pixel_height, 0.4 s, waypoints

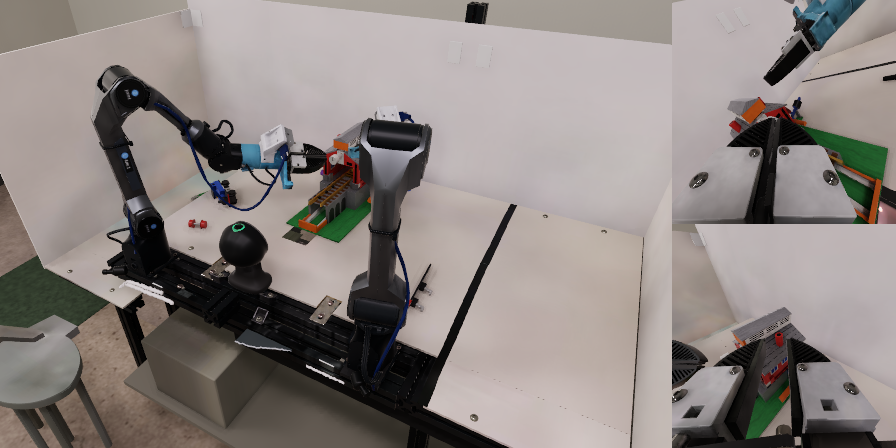R 90 499 1070, -23 25 94, 97 1 23, 26. L -38 532 1046, 95 17 27, 15 51 -85, 0. Camera 840, 0 57 82, 100 0 0

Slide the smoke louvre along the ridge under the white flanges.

R373143341500501500501 L327161304500501500500
